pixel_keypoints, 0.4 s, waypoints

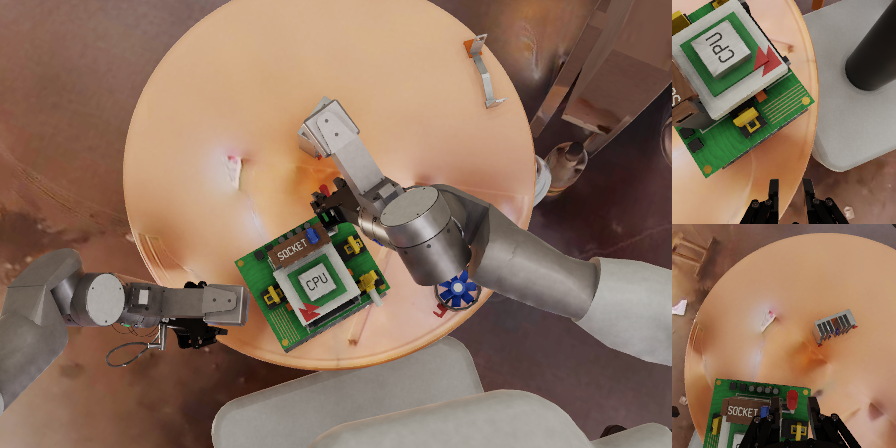R -7 -41 1117, -39 -20 90, 80 -56 23, 26. L -161 134 1206, 50 23 84, -6 97 -23, 21. Camera 1304, 0 -23 -97

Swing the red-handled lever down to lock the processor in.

R527475515476463514502437512 L327625500383668500386620500
